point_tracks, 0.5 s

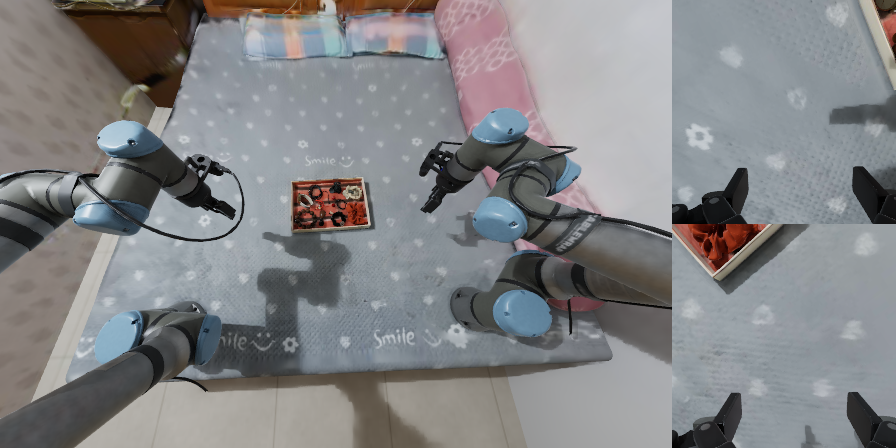R 322 -79 652, -2 35 94, 56 -77 30, 87. L -377 -37 616, -2 35 94, 94 33 -10, 87. Camera 766, 2 -35 -94
0: (449.0, 181.7, 0.540)
1: (422.2, 212.8, 0.636)
2: (435.0, 190.0, 0.668)
10: (196.5, 194.6, 0.504)
11: (235.6, 218.0, 0.611)
12: (207.0, 207.5, 0.622)

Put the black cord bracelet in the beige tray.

done
